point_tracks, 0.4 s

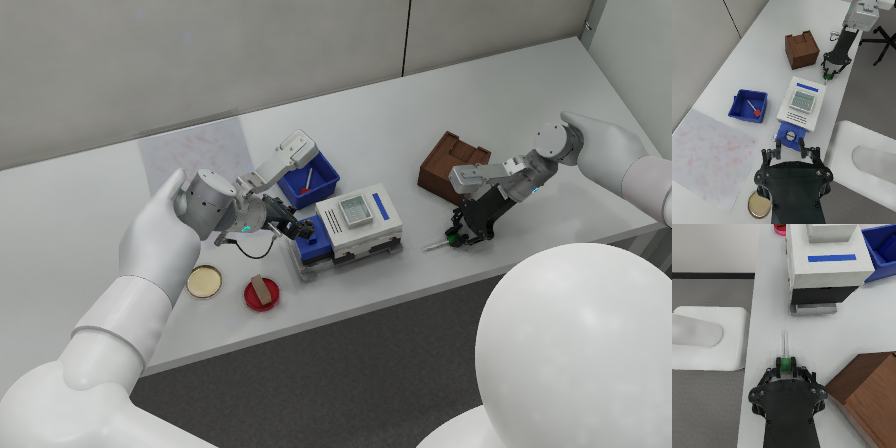R 225 22 1291, -60 60 53, -35 -79 50, 19. L -66 -9 1155, 45 5 89, 69 62 -38, 33. Camera 1119, 0 -54 -84
0: (503.2, 195.8, 1.227)
1: (461.1, 244.2, 1.281)
2: (452.1, 227.6, 1.301)
10: (256.9, 214.3, 1.048)
11: (307.3, 228.3, 1.145)
12: (286.2, 208.8, 1.165)

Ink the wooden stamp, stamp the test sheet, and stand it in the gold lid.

0: (503.4, 195.7, 1.227)
1: (459.0, 240.1, 1.286)
2: (454.4, 231.5, 1.296)
10: (253.0, 238.4, 1.032)
11: (297.6, 240.1, 1.139)
12: (269.6, 226.2, 1.153)
